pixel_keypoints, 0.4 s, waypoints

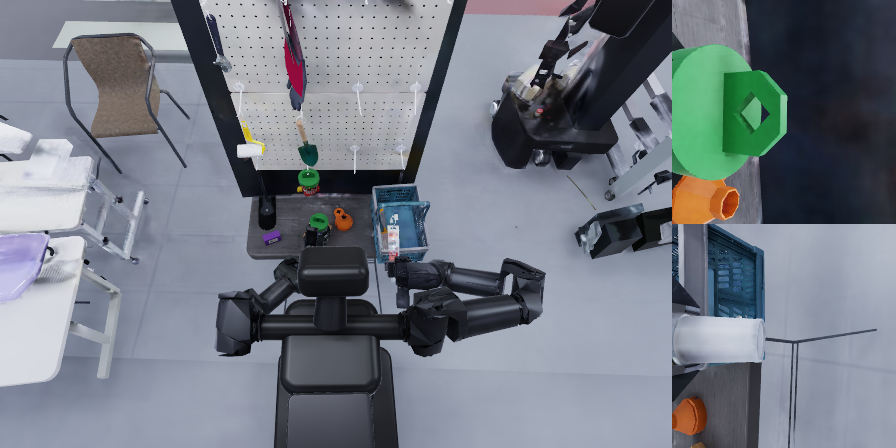R 217 149 1364, -1 -5 100, -100 5 0, 35. L -71 13 1583, 17 -66 73, 98 16 -9, 62. Camera 1480, 0 -46 -89

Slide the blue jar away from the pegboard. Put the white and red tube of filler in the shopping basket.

R578549508573556505568556504 L478534500488506501479503499
